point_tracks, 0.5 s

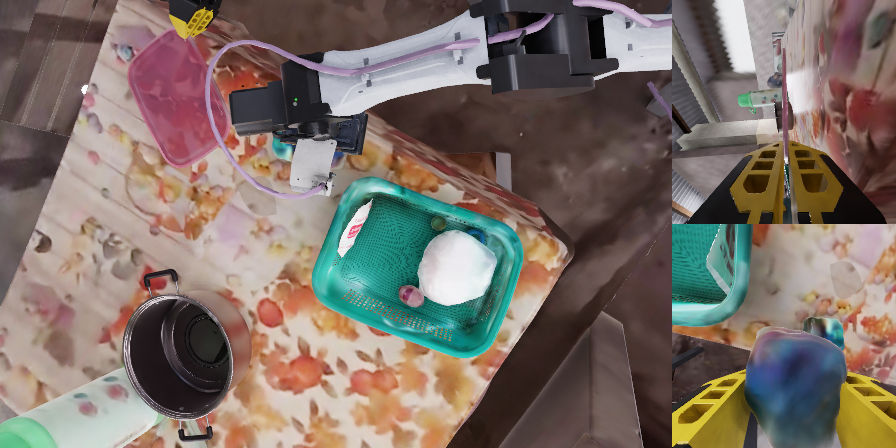R -14 -132 876, 7 10 99, -98 -16 9, 63. L -249 -320 961, -38 87 32, 41 -15 90, 2. Camera 696, -38 10 -92
0: (318.9, 113.7, 0.757)
1: (354.0, 140.9, 0.872)
2: (300.0, 132.9, 0.880)
10: (208.3, -42.6, 0.922)
11: (190.1, 31.9, 0.971)
12: (181.4, 29.9, 0.951)

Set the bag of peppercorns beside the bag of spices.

0: (322.4, 128.4, 0.817)
1: (356.8, 153.6, 0.929)
2: (312.5, 152.0, 0.940)
10: (208.3, -42.6, 0.922)
11: (189.6, 31.8, 0.970)
12: (181.8, 30.0, 0.952)
